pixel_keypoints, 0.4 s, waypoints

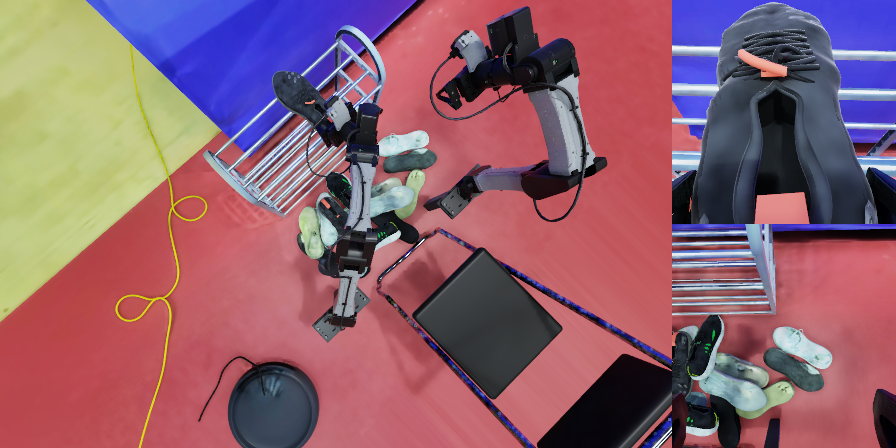R 304 -365 735, -34 -29 90, 72 -69 5, 98. L -28 -329 884, -63 -59 50, 69 -72 2, 86. Camera 1432, 0 -6 -100

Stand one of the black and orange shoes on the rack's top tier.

R656276500 L517372502506328505479367503
